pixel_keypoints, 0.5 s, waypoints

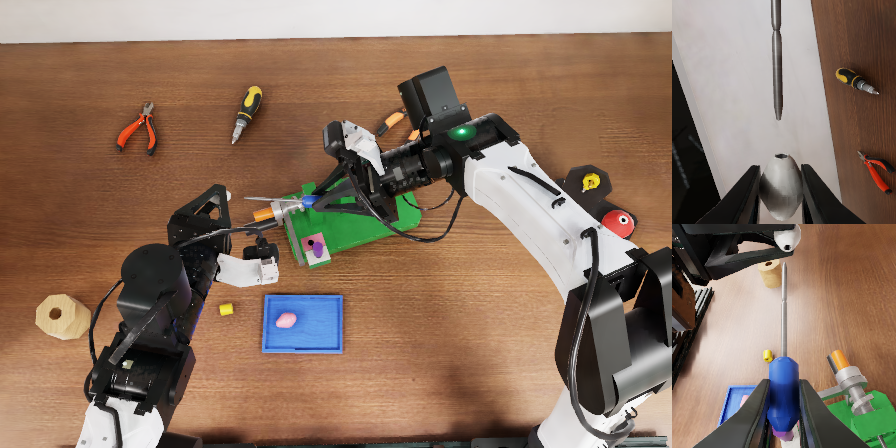R -17 -32 732, -89 31 33, -6 -81 59, 15. L -150 -32 709, 18 -78 60, -18 58 80, 21. Camera 883, -1 -36 -93

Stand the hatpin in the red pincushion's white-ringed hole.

R572417499488473505486455493 L360581498391473491391453506
